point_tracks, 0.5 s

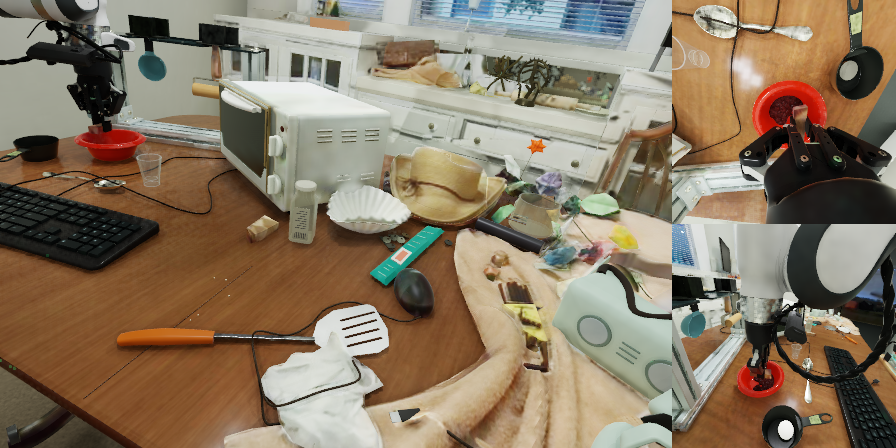R -548 -230 935, -11 89 44, -97 -19 15, 21. Camera 352, 11 -89 -45
0: (93.8, 71.3, 0.883)
1: (109.6, 127.1, 0.932)
2: (94.1, 124.4, 0.938)

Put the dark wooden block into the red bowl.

0: (97.2, 90.9, 0.902)
1: (109.8, 143.6, 0.955)
2: (101.0, 142.0, 0.958)
